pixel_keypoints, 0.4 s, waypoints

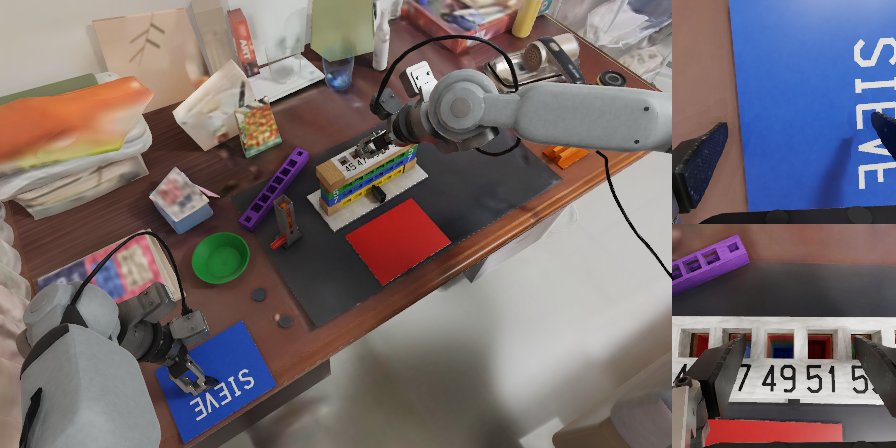R 73 -158 876, -31 4 95, 82 -49 29, 75. L -234 249 786, 28 45 85, 53 66 -53, 92. Camera 814, -1 -52 -86

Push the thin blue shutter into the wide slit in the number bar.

R575351443523391449564358453 L335693507386750509364677504
